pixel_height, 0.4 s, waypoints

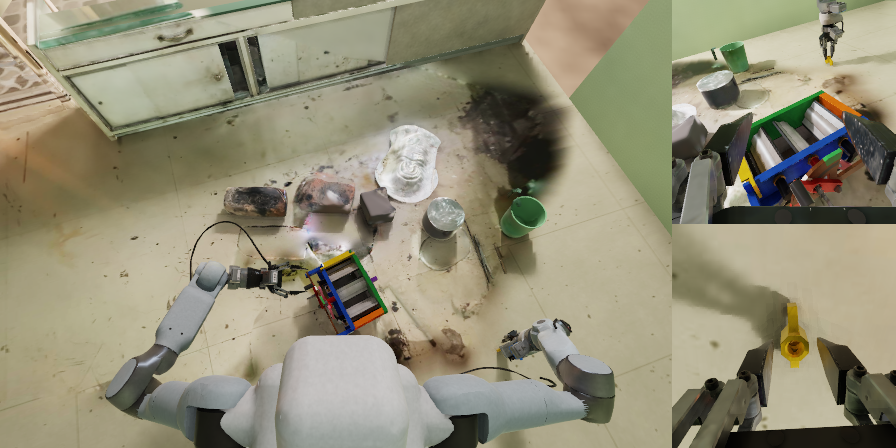R 673 1467 145, 0 100 0, -45 0 89, 36. L -80 1190 324, 97 26 4, -1 17 -99, 71. Camera 1509, 2 91 41, 100 -2 0

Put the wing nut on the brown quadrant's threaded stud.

R506347042500500499471 L305280319500500500501
